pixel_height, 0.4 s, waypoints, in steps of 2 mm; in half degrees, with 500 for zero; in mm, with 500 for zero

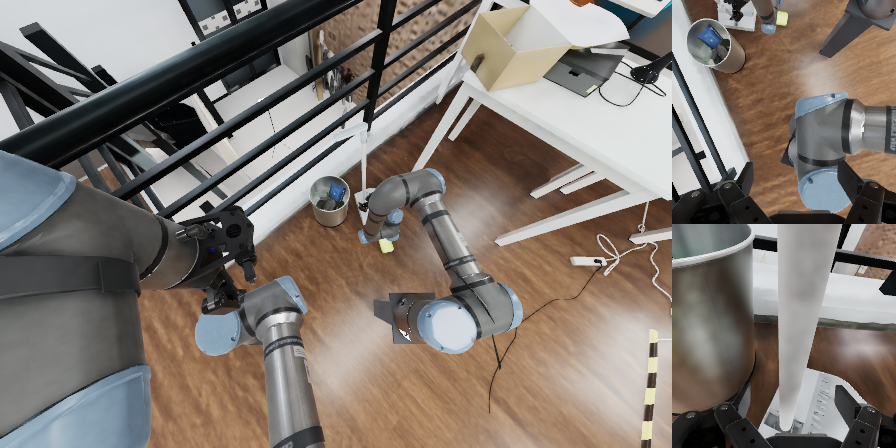R 180 1133 565, -40 66 64, 78 -13 62, 88. L -196 400 43, 0 100 0, 39 0 -92, 87. Camera 1322, 0 94 33, 100 0 0

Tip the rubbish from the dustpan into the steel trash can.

R371199132500500500499 L236271461500500500500
